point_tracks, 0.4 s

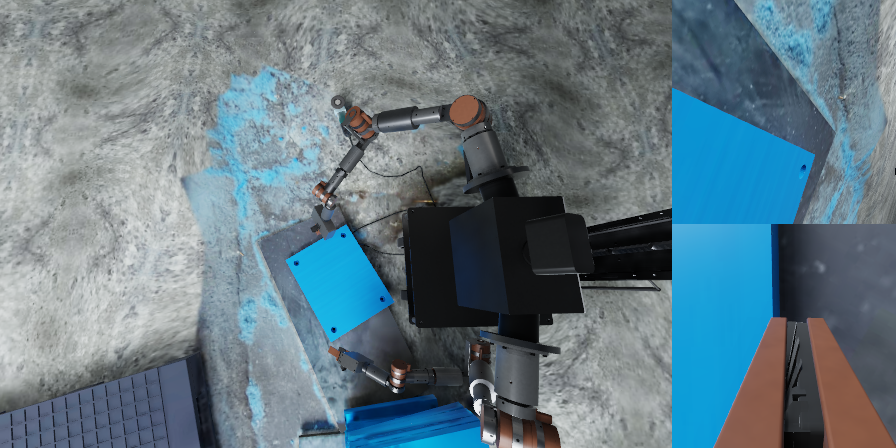R -84 41 1391, -24 48 84, -48 -82 32, 0. L 2 538 1193, -78 -18 61, -52 -37 -77, 67. Camera 1497, 0 -21 -98
0: (324.1, 220.5, 1.290)
1: (320.0, 234.0, 1.388)
2: (318.1, 230.6, 1.394)
10: (359.9, 364.1, 1.120)
11: (331.0, 350.3, 1.159)
12: (341.7, 350.8, 1.227)

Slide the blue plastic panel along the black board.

0: (326.5, 219.4, 1.304)
1: (322.7, 232.4, 1.404)
2: (320.8, 229.1, 1.411)
10: (359.8, 364.1, 1.120)
11: (331.1, 350.3, 1.160)
12: (341.6, 350.8, 1.226)
